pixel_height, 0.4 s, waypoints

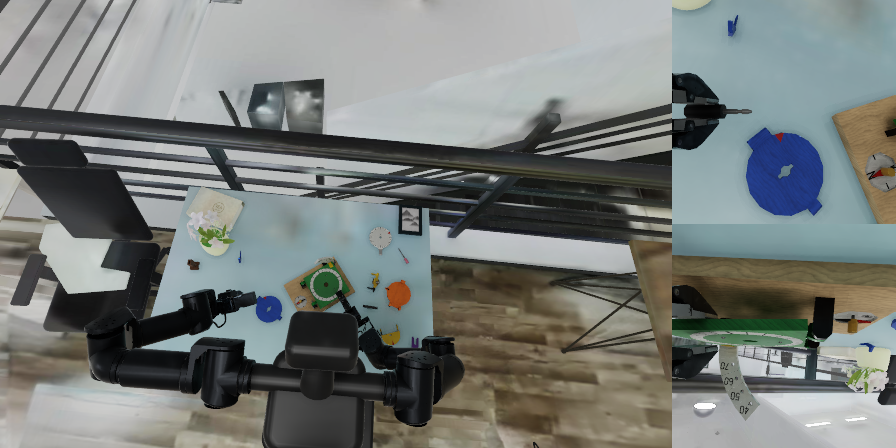R 43 1356 217, -49 17 85, -17 -98 9, 24. L -370 1322 203, 14 93 34, 23 30 -93, 13. Camera 1427, 2 93 37, 100 -2 0

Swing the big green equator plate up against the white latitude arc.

R340295082513498496499 L263278118517536499487
